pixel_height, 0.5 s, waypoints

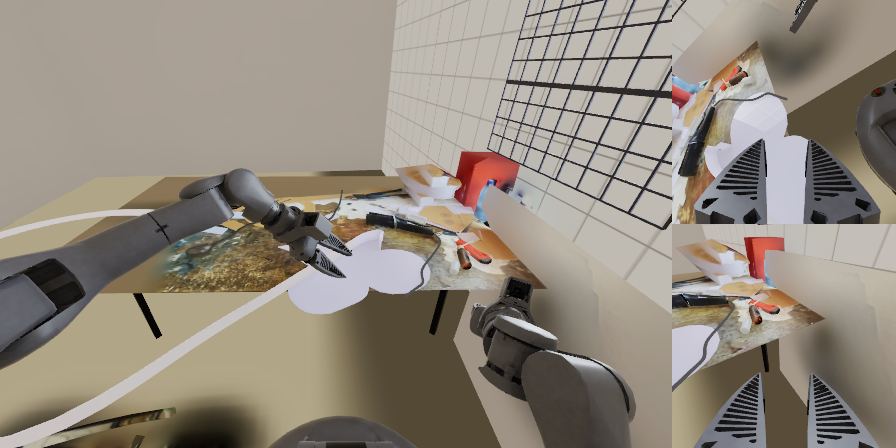R 381 508 448, 44 57 69, 84 0 -54, 61. L 23 456 569, 65 73 22, -27 49 -83, 56. Base. Camera 599, 0 50 86, 100 -1 0

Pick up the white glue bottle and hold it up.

R495314091500500500501 L344264144500500500501 B522488514
